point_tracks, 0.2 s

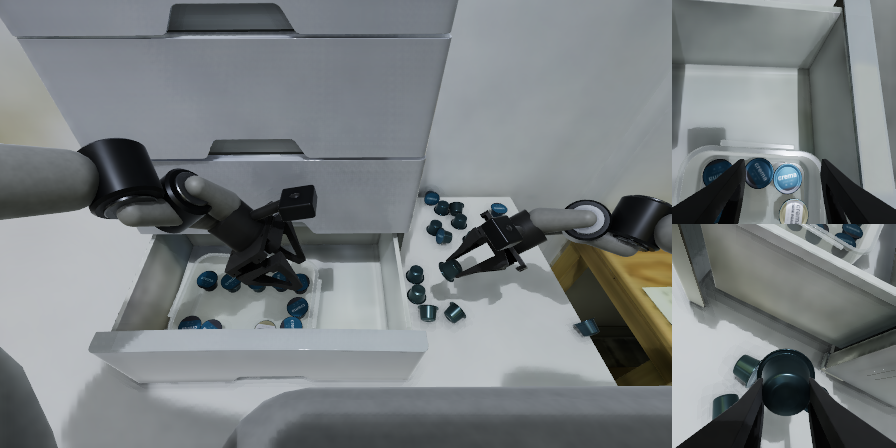R 207 72 565, -76 53 39, -38 -84 39, 27. L -59 68 485, 62 60 51, -2 66 -75, 48. Base. Camera 589, 0 -70 -72
0: (526.5, 229.4, 0.518)
1: (464.8, 278.4, 0.556)
2: (450.4, 254.1, 0.574)
10: (232.1, 220.9, 0.424)
11: (293.1, 289.3, 0.460)
12: (298.2, 253.6, 0.511)
base: (0.000, 0.000, 0.000)

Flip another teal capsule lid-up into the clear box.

0: (531.2, 232.5, 0.513)
1: (465.5, 278.7, 0.546)
2: (452.3, 254.6, 0.562)
10: (239.5, 223.4, 0.426)
11: (304.8, 289.9, 0.456)
12: (308.6, 250.8, 0.511)
